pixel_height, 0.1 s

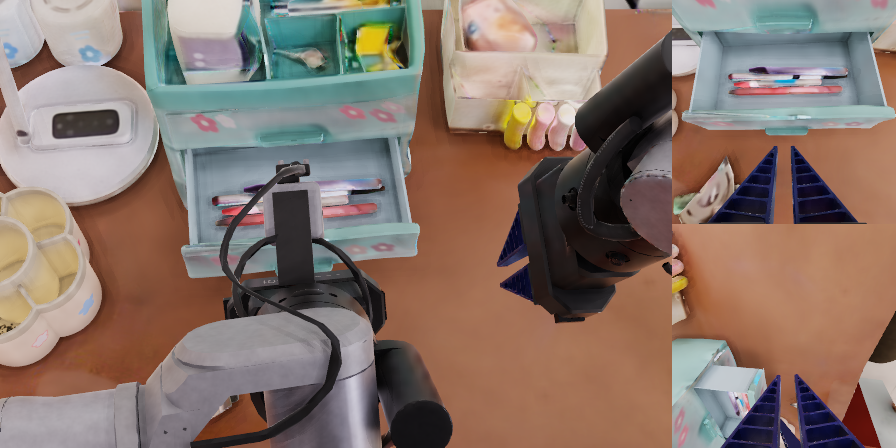R 146 714 302, -19 97 15, 10 17 -98, 17. L -29 744 307, -8 75 66, 99 0 11, 15. Camera 859, 0 90 44, 100 0 0

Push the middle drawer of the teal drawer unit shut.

R510272145500500500499 L303280114500500500503
